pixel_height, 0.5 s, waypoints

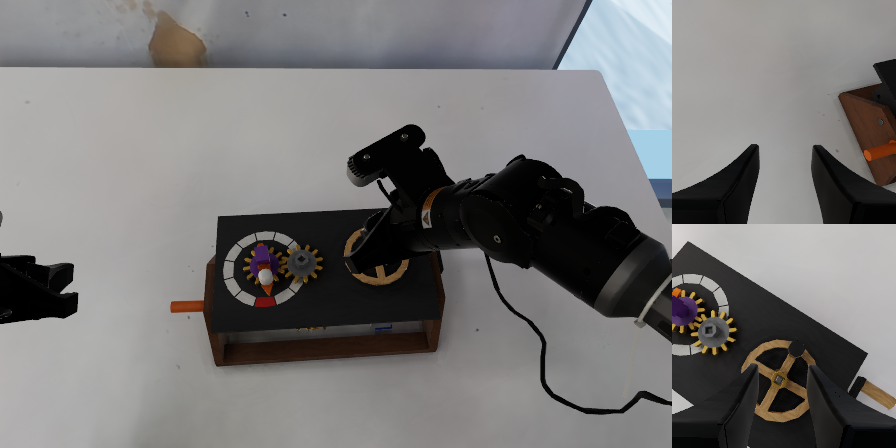R 67 482 291, -33 85 42, 80 1 59, 35. L -311 486 234, 14 75 65, 98 0 -20, 39. Camera 683, 2 85 52, 100 -2 0

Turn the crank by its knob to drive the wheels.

R381213198507485502501 L044271197500500500501
